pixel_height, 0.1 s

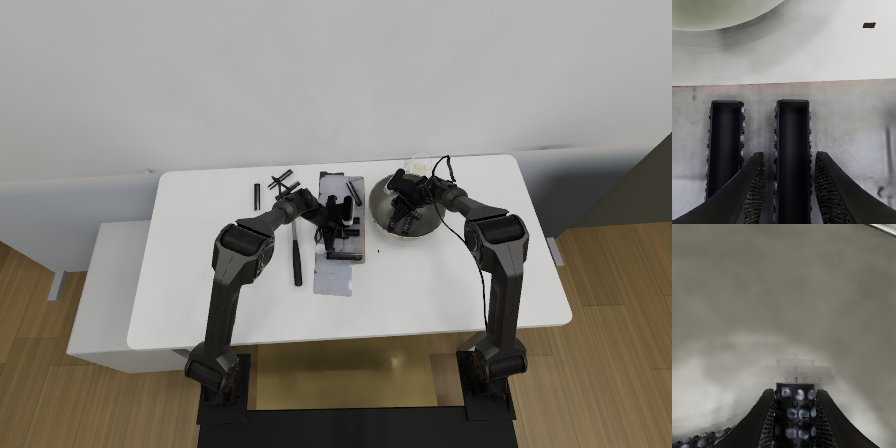R 175 971 620, -35 85 40, 61 -11 78, 20. L 18 985 529, 53 84 7, -4 11 -99, 30. Camera 1007, -1 87 49, 100 1 0

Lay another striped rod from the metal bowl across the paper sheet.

R397202036500500500493 L343224058501499501499
